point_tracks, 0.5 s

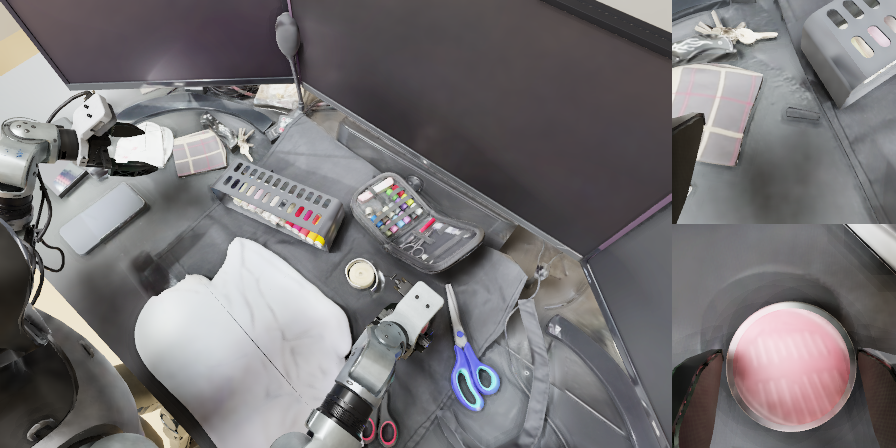R 134 166 737, 46 -4 89, 70 63 -33, 54. L -333 -128 748, 73 -4 68, 44 79 -42, 82. Camera 781, -1 -46 -89
0: (389.7, 340.6, 0.631)
1: (397.8, 305.8, 0.749)
2: (430.8, 336.0, 0.725)
10: (64.6, 144.7, 0.666)
11: (152.3, 172.1, 0.727)
12: (137.4, 130.0, 0.770)

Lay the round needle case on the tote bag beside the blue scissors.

0: (391.1, 340.8, 0.637)
1: (401.3, 306.3, 0.754)
2: (431.5, 334.2, 0.731)
10: (64.5, 144.7, 0.666)
11: (152.3, 172.0, 0.726)
12: (137.4, 130.0, 0.770)
